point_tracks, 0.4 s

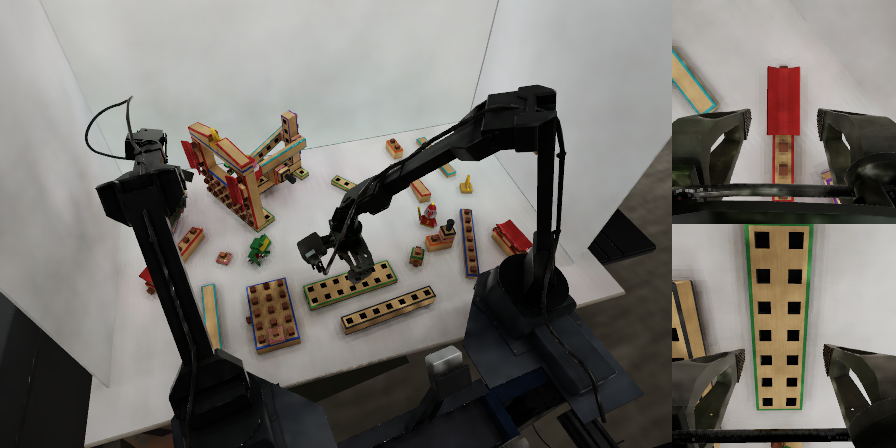R 31 103 901, -1 63 77, -35 -73 59, 67. L -414 19 881, -17 90 40, -93 -29 24, 56. Camera 828, -1 -65 -76
0: (351.4, 236.8, 0.808)
1: (356.5, 283.7, 0.875)
2: (342.6, 253.8, 0.927)
10: (152.3, 182.4, 0.833)
11: (139.5, 227.6, 0.890)
12: (166.8, 237.3, 0.872)

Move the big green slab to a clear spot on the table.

0: (351.7, 240.2, 0.813)
1: (357.5, 287.2, 0.878)
2: (343.7, 257.4, 0.931)
10: (152.4, 182.5, 0.833)
11: (139.6, 227.7, 0.890)
12: (167.0, 237.4, 0.872)
